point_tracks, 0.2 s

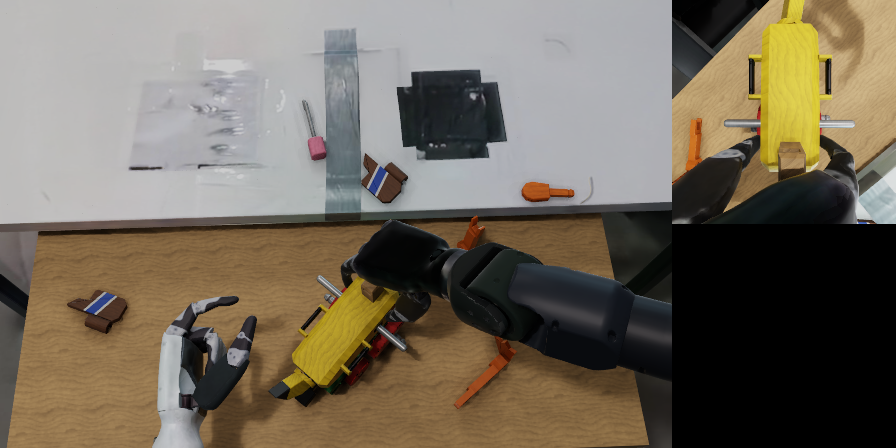R 44 95 885, -13 55 83, -76 -59 28, 56, tips 0 95 172, 1 167 187, -13 98 116, -31 103 119, -51 105 116. L -102 95 796, 65 -75 -14, -67 -64 38, 23, tips 37 93 173, 37 135 184, 37 94 119, 53 96 115, 70 102 112. Camera 905, 0 -42 -91
0: (391.3, 250.8, 0.785)
1: (397.2, 322.0, 0.874)
2: (348.8, 282.8, 0.895)
3: (0.000, 0.095, 0.172)
4: (0.001, 0.167, 0.187)
5: (-0.013, 0.098, 0.116)
6: (-0.031, 0.103, 0.119)
7: (-0.051, 0.105, 0.116)
10: (174.3, 390.7, 0.812)
11: (230.2, 298.0, 0.804)
12: (254.8, 325.4, 0.788)
13: (0.037, 0.093, 0.173)
14: (0.037, 0.135, 0.184)
15: (0.037, 0.094, 0.119)
16: (0.053, 0.096, 0.115)
17: (0.070, 0.102, 0.112)

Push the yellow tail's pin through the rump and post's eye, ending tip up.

0: (381.7, 249.5, 0.784)
1: (377.2, 308.3, 0.880)
2: (356.4, 294.5, 0.887)
3: (0.000, 0.094, 0.172)
10: (174.2, 390.5, 0.812)
11: (228.8, 296.3, 0.805)
12: (256.2, 327.0, 0.787)
13: (0.037, 0.094, 0.173)
17: (0.070, 0.102, 0.111)
